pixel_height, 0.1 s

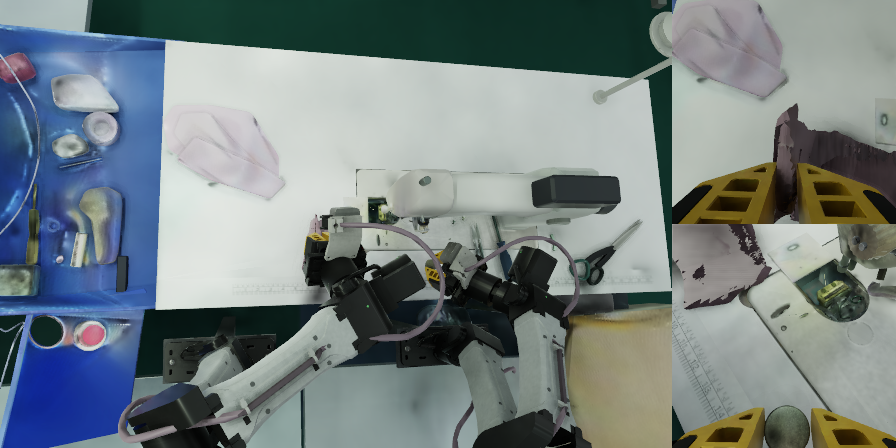R 387 861 31, -59 70 40, 56 0 83, 23. L 135 765 72, -19 75 63, 98 16 11, 8. Camera 936, 21 97 12, 98 -21 0

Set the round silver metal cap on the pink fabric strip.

R434265075500500500495 L301242145497500497492
